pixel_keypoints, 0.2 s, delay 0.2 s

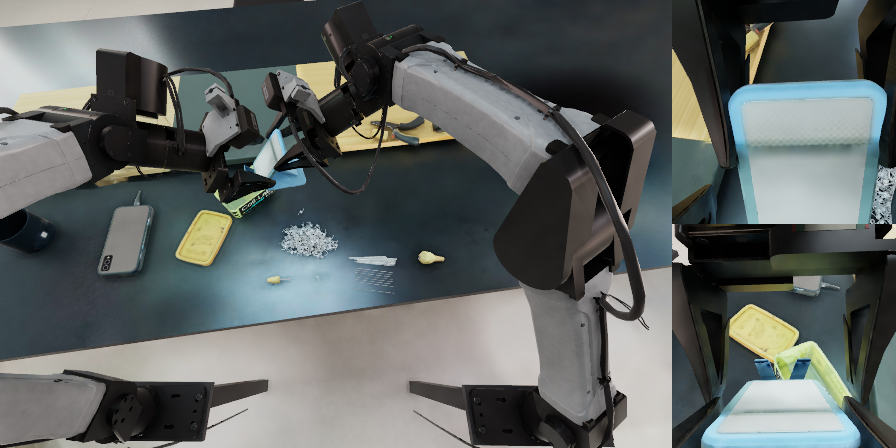R -92 -119 472, -85 41 33, -30 -89 34, 59. L -124 -106 488, 75 -2 66, 29 91 -30, 85. Camera 518, -1 -44 -90

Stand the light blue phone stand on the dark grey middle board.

R506329500446404515440376486 L353399535435451532421379532
